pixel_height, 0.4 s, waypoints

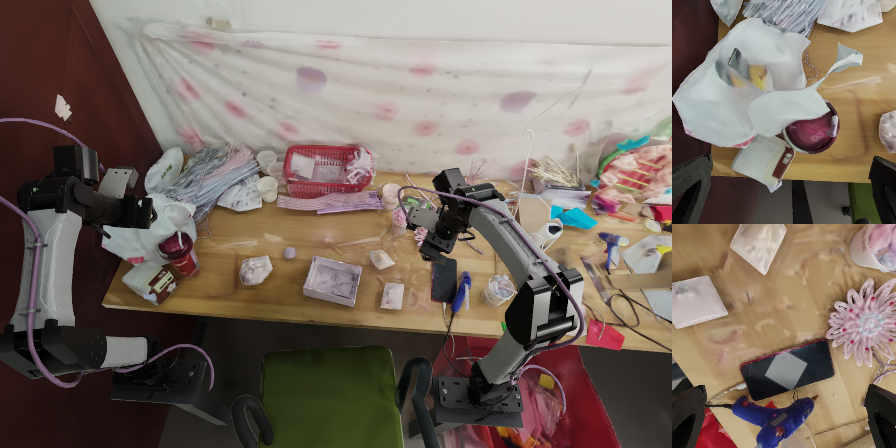R 275 805 499, -10 98 16, 45 -10 89, 90. L -448 684 489, 2 88 48, 100 0 -5, 90. Camera 997, 2 82 57, 100 -3 0

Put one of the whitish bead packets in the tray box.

R392244122490424483500
